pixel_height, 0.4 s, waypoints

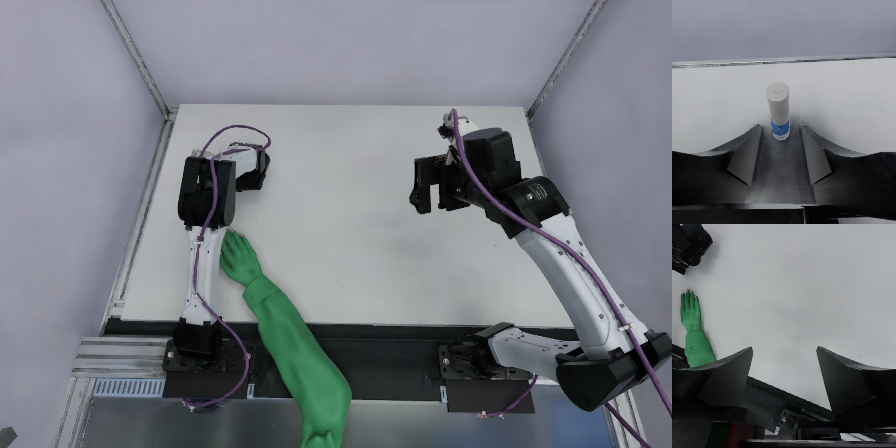R 188 658 446, -32 65 69, 94 13 31, 88. L -390 914 620, -97 22 7, 7 1 100, 56. Camera 933, -1 87 49, 100 1 0

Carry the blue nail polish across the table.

R434192275 L195191030498501505499
